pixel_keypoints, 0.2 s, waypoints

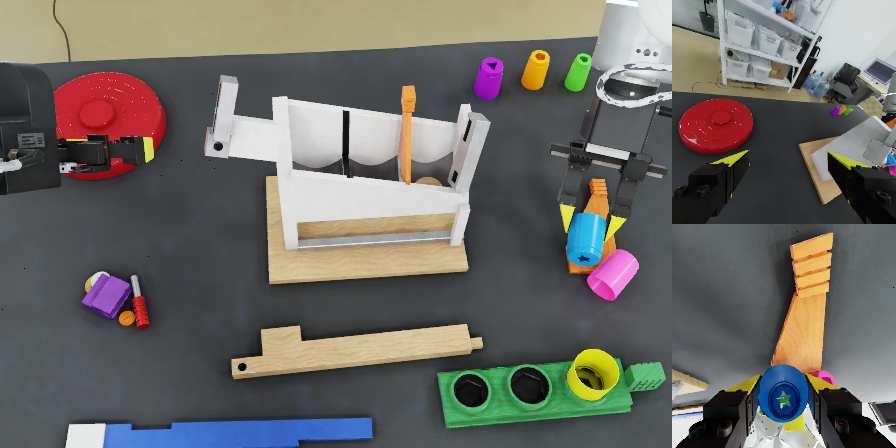R 309 2 936, -18 94 30, 96 23 -14, 43. L -240 -79 819, 47 -15 87, 88 3 -47, 85. Camera 842, 0 -52 -85

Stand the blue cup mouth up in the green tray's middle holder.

R784354443730491459773506462
